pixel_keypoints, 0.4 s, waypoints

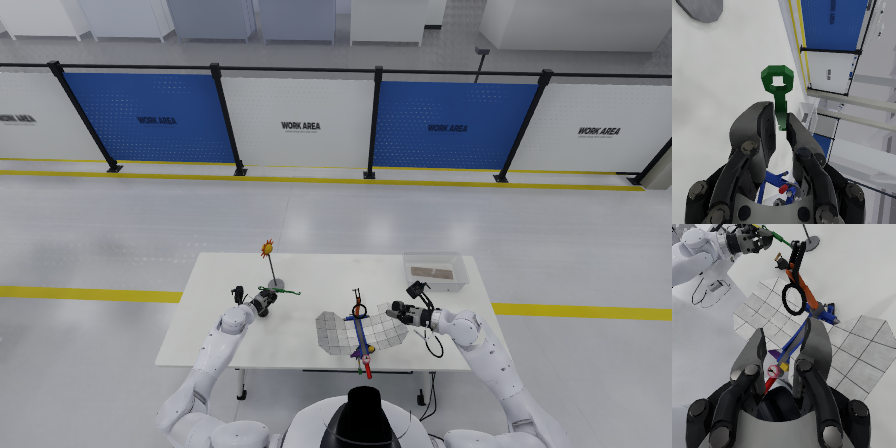R 191 297 1075, -83 -5 55, 55 -17 82, 36. L -267 286 1319, 40 -30 87, 24 -88 -41, 10. Camera 1323, 0 -70 -71

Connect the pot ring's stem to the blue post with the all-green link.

R589639500551634496559623504 L430621483450599481448601479
